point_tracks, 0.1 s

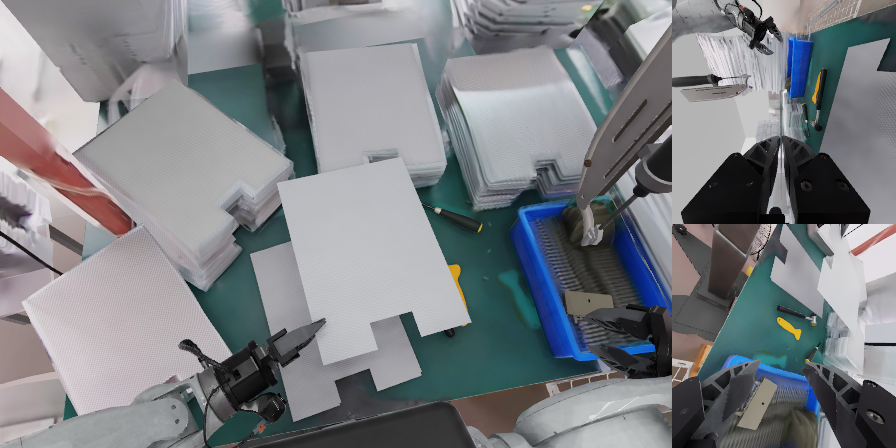R 401 168 614, -55 -6 83, -38 -87 -32, 57. L -28 158 624, 83 -49 28, -5 44 90, 2. Camera 790, 0 -41 -91
0: (698.5, 359.6, 0.514)
1: (600.8, 351.9, 0.626)
2: (592.1, 312.8, 0.601)
10: (249.9, 370.2, 0.590)
11: (317.8, 326.5, 0.634)
12: (318.0, 323.5, 0.614)

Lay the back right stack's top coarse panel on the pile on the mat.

0: (698.3, 359.6, 0.514)
1: (600.6, 352.2, 0.626)
2: (591.9, 312.6, 0.601)
10: (243.0, 378.6, 0.585)
11: (312.0, 333.9, 0.628)
12: (311.9, 331.4, 0.610)
